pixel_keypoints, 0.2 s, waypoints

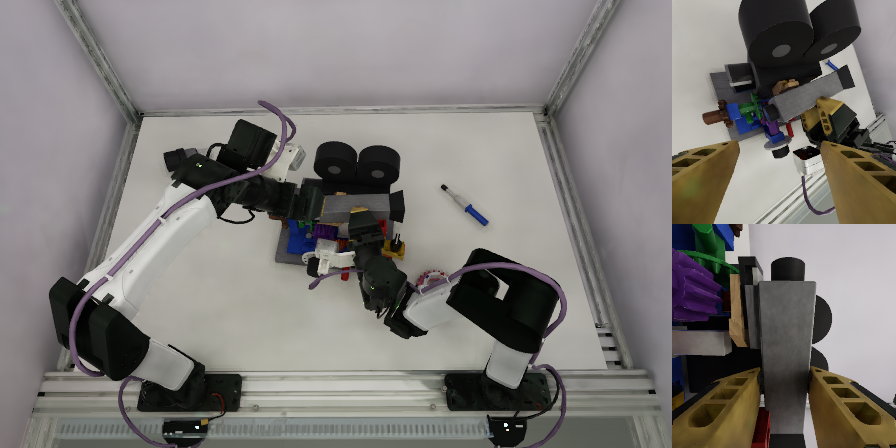R 43 -14 928, -20 -84 50, -3 -50 -86, 40. L -71 -39 863, 51 13 85, 83 17 -53, 80. Camera 966, -2 -49 -87

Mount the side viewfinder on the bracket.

R531570503516496486516488523 L421451500485476498442464502
